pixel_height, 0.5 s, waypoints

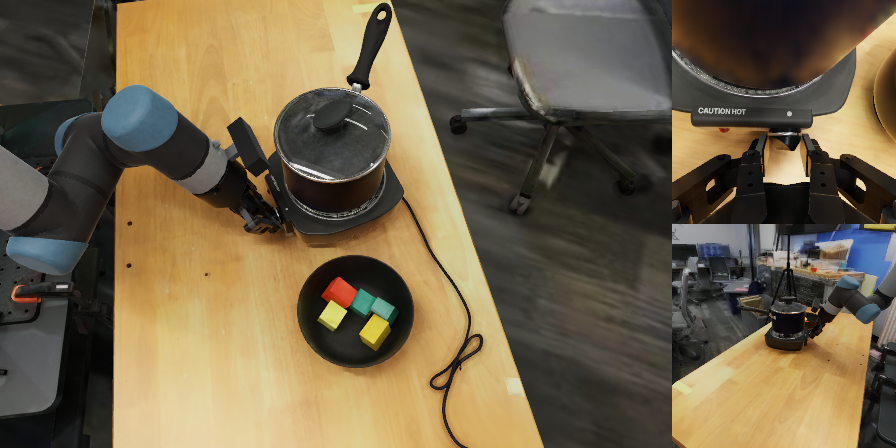R -110 737 389, 44 90 0, 40 -19 -90, 29. Camera 795, 0 89 46, 100 0 0

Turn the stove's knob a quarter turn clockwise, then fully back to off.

R268216058456500480499
